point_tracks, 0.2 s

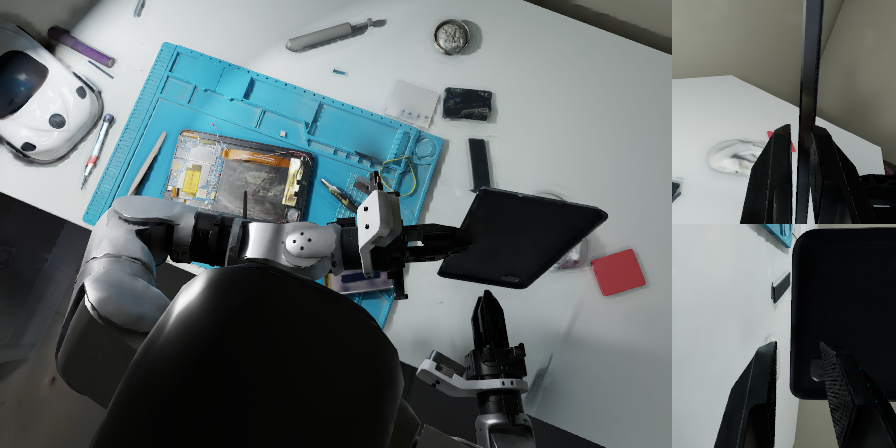R 183 98 623, -1 -89 46, 3 -46 -89, 23. L 137 18 553, 99 -8 -9, 3 89 -46, 7. Camera 709, 0 -16 -99
0: (499.6, 405.4, 0.568)
1: (479.4, 308.4, 0.642)
2: (489.7, 297.3, 0.604)
10: (352.3, 248.2, 0.564)
11: (462.9, 251.3, 0.547)
12: (459.4, 229.0, 0.559)

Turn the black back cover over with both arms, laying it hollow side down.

0: (534.3, 417.6, 0.558)
1: (510.0, 318.0, 0.633)
2: (523.2, 307.0, 0.594)
10: (353.1, 248.0, 0.565)
11: (463.1, 246.7, 0.549)
12: (460.3, 230.4, 0.559)
